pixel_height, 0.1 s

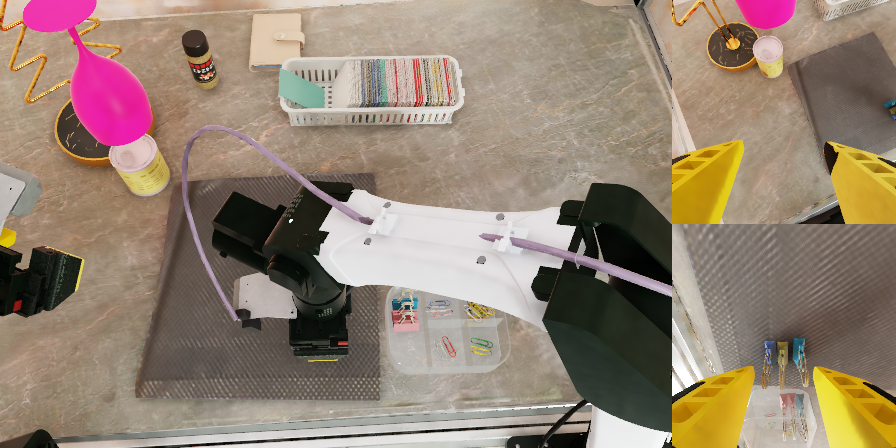R -23 650 199, 0 100 0, -3 0 100, 57. L -328 537 239, 22 82 53, 93 -1 -37, 80. Camera 703, -1 89 45, 100 1 0

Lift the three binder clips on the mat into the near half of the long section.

R323318054500500500494 L037252166500500500501
